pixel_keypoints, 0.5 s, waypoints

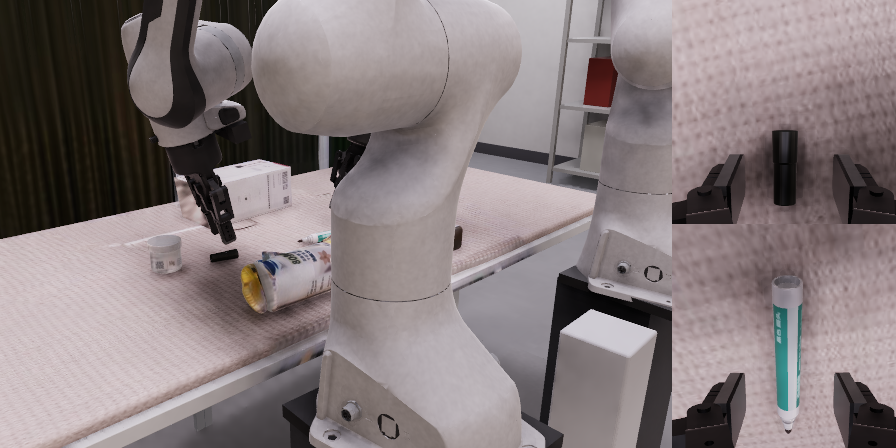R 15 -34 1070, -35 93 10, 50 28 -82, 43. L -181 6 963, 23 87 44, 50 28 -82, 42. Camera 376, 0 -95 -32

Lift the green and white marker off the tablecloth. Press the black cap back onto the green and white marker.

R533405511502494506516506516 L363436513393544517381529507
